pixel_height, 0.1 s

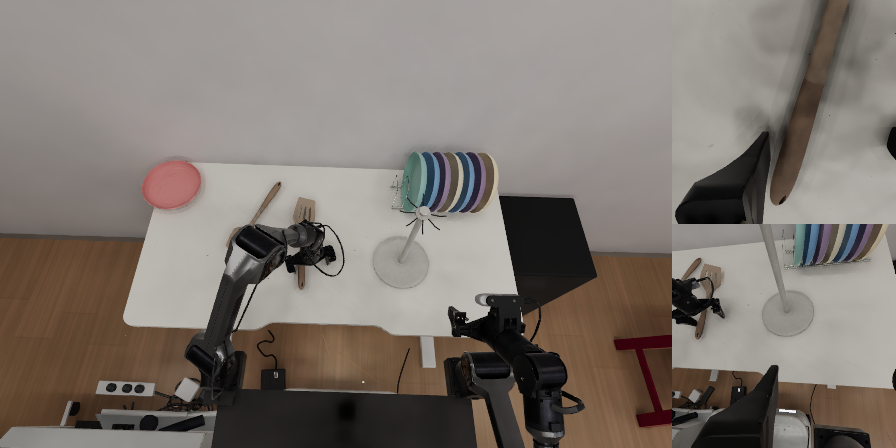R 320 829 210, -14 77 63, 99 14 5, 94. L -57 1127 433, -1 100 -1, 96 2 28, 100. Camera 1141, 2 89 46, 100 -2 0

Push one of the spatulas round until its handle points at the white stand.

R465307315486511518499 L323261016501485498500
